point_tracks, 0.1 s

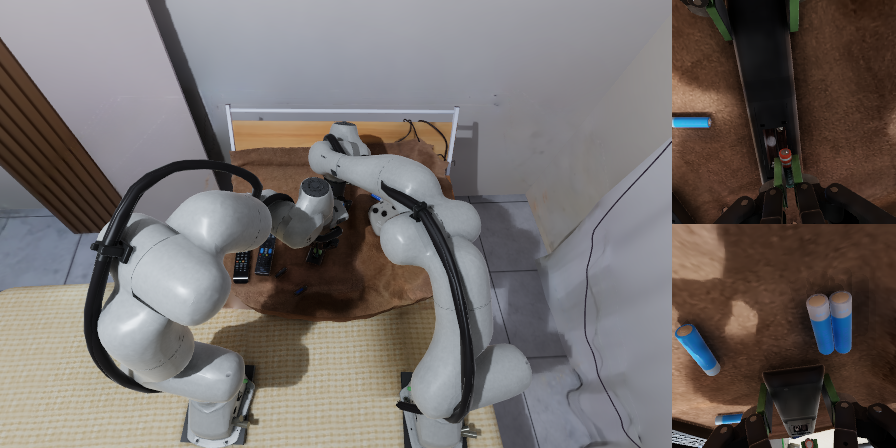R -28 -11 1279, -16 85 50, 96 25 -12, 50. L -57 82 1186, -2 51 86, 96 26 -12, 9. Camera 1112, 2 -51 -86
0: (333.4, 190.0, 1.219)
1: (318.5, 218.4, 1.283)
2: (337.7, 223.5, 1.275)
10: (317.6, 231.2, 1.083)
11: (322.7, 250.5, 1.184)
12: (314.0, 248.1, 1.188)

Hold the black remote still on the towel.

0: (333.4, 190.0, 1.219)
1: (324.0, 219.9, 1.281)
2: (332.2, 222.0, 1.277)
10: (317.6, 230.4, 1.083)
11: (321.3, 249.4, 1.185)
12: (315.4, 247.8, 1.187)
